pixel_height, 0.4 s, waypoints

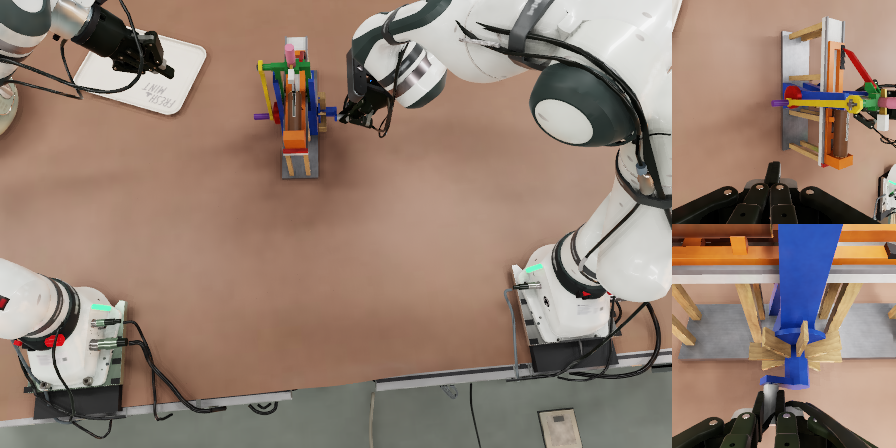R 12 1014 628, -57 82 -1, -3 -2 100, 13. L -336 801 599, 57 82 1, 82 -57 1, 0. Camera 1088, -1 94 33, 100 1 0

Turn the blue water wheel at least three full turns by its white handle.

R345108087498501499487 L168072286500500500500
